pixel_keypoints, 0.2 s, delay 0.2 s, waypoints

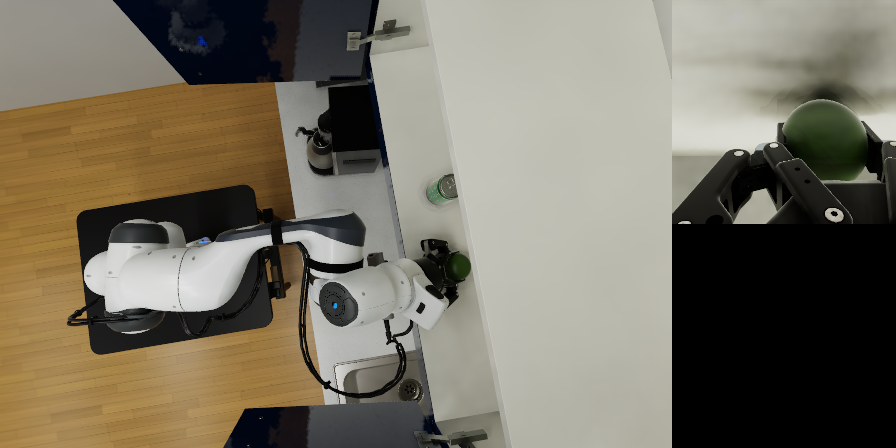R 260 92 721, 75 -8 66, -17 -98 7, 55. Camera 1394, 0 -7 -100

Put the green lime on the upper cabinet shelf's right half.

R590574499622571503619548499
